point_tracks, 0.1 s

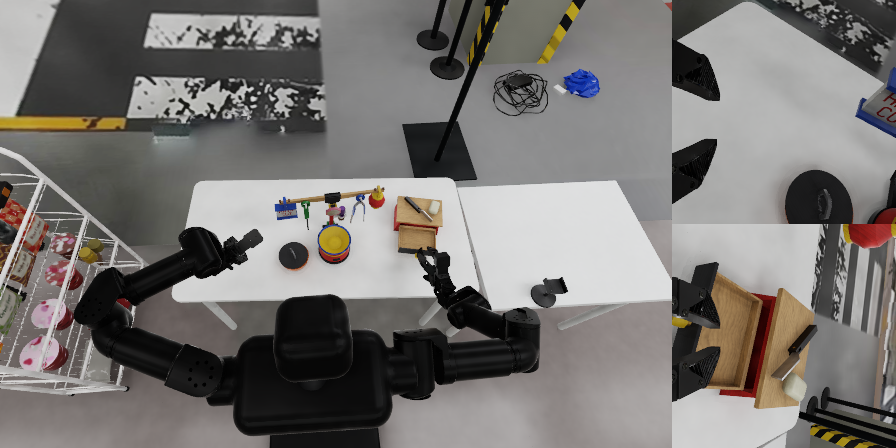R 360 105 1412, -9 -56 82, 99 -13 2, 18. L -351 88 1276, -4 -10 99, 53 84 10, 35. Camera 1395, 1 -49 -87
0: (435.0, 270.0, 1.313)
1: (420.8, 250.6, 1.411)
2: (430.1, 249.4, 1.412)
10: (231.2, 254.1, 1.157)
11: (243.9, 254.5, 1.279)
12: (235.3, 241.8, 1.274)

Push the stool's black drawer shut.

0: (430.6, 278.1, 1.326)
1: (418.4, 256.9, 1.422)
2: (428.1, 256.3, 1.422)
10: (231.1, 254.2, 1.157)
11: (244.0, 254.7, 1.279)
12: (235.1, 241.6, 1.273)
